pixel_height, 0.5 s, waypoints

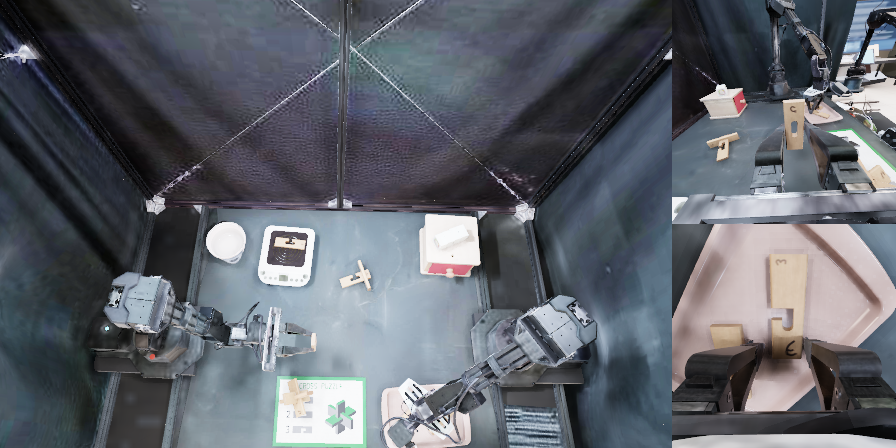R 228 1242 58, 0 100 -1, -65 1 76, 37. L -56 1107 202, 100 -1 -9, -9 1 -100, 28. Camera 1257, 0 90 43, 100 -1 0

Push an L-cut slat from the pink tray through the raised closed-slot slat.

R421406024501500499463 L311342150500500500472
